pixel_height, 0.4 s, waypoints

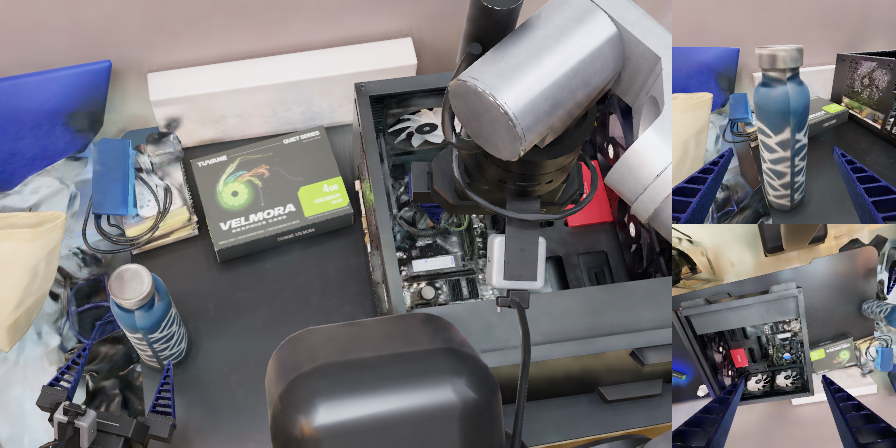R 136 818 377, 0 100 0, -100 0 1, 80. L -259 1175 350, 24 5 97, 97 0 -24, 102. Camera 1332, 0 91 41, 100 0 0

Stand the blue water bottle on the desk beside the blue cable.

R483218515500500500501 L126361158500500500501
